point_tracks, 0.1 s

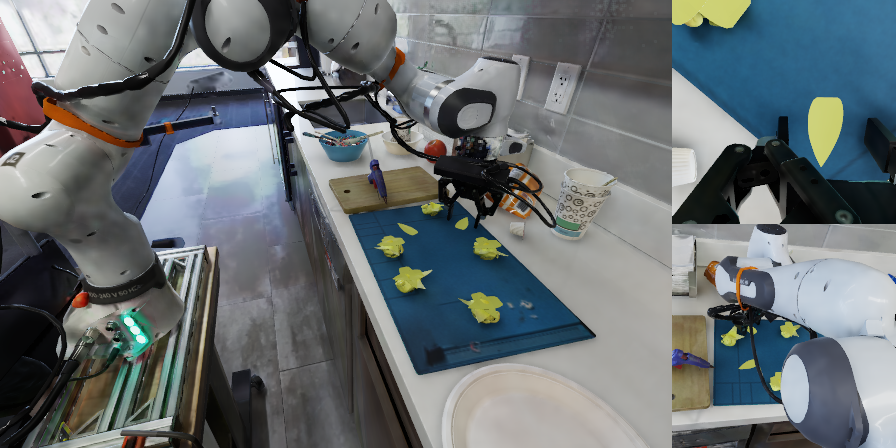R 303 -9 783, 3 83 56, -82 -30 49, 60. Camera 451, -4 -83 -55
0: (473.4, 173.9, 0.716)
1: (480.6, 225.1, 0.764)
2: (446.7, 215.2, 0.803)

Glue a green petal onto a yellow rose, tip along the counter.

0: (473.5, 173.7, 0.717)
1: (480.7, 224.8, 0.764)
2: (446.8, 215.0, 0.804)
